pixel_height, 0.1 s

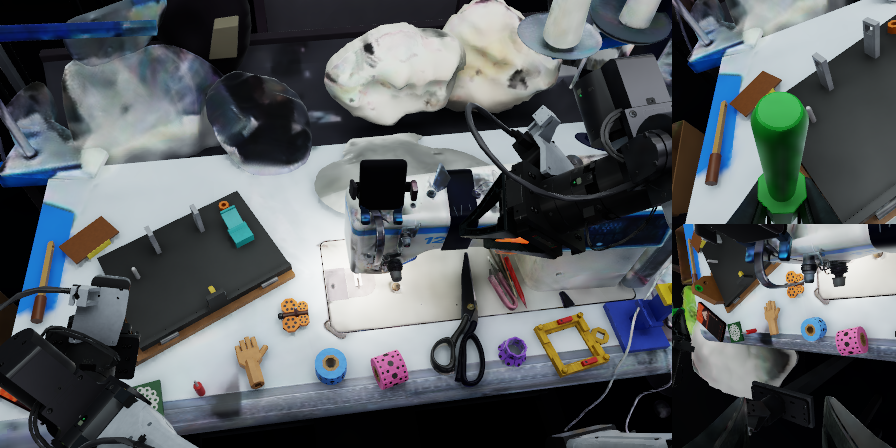R 161 495 342, -62 76 18, 77 63 2, 39. L -311 659 324, -24 44 87, 93 35 8, 16. Camera 820, 0 81 58, 100 0 0

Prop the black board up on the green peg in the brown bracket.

R466244338485496512499 L131311176500509511484
